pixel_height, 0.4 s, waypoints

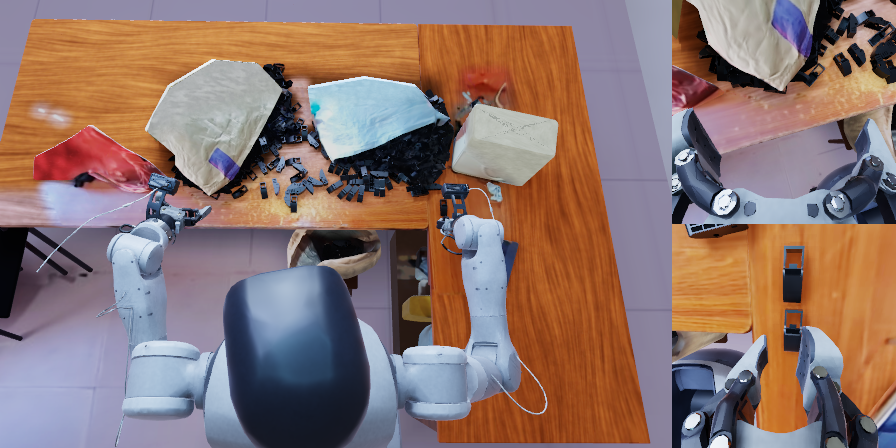R 347 1273 412, -7 90 43, 100 8 1, 27. L -383 1138 427, 24 60 76, 96 -4 -27, 126. Camera 1323, 1 95 30, 100 -1 0

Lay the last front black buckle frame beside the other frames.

R396216057507500499499
